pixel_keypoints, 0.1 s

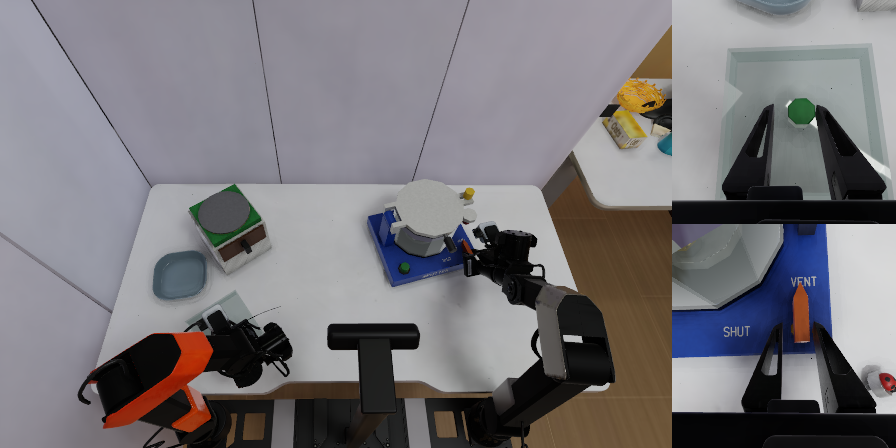R 347 76 998, -19 -22 96, 97 -19 15, 24. L -269 243 903, -50 -20 84, 80 -48 36, 33. Camera 943, 2 -53 -85

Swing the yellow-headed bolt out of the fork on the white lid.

R669561455630539458649533460 L396678467396630474371652472
